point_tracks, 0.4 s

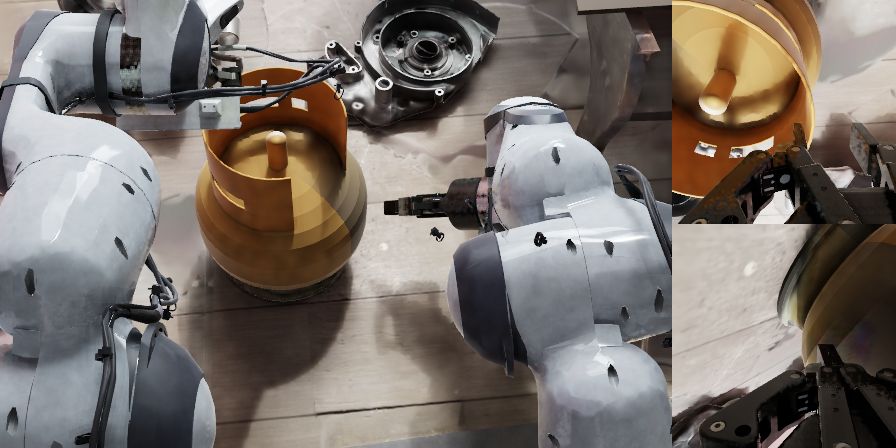R 86 -25 1371, -78 3 62, -62 3 -78, 1. L -183 -143 1158, -1 35 94, -100 4 -3, 39. Camera 1144, 0 -54 -84
0: (460.9, 204.4, 1.297)
1: (396.2, 207.8, 1.379)
2: (388.4, 207.9, 1.363)
10: (179.7, 64.4, 1.046)
11: (170.8, 113.7, 1.157)
12: (216.7, 111.9, 1.159)

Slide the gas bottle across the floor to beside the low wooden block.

0: (454.7, 207.7, 1.304)
1: (390.7, 210.4, 1.387)
2: (383.0, 210.7, 1.371)
10: (184.8, 62.8, 1.050)
11: (175.3, 112.8, 1.161)
12: (221.4, 111.0, 1.163)
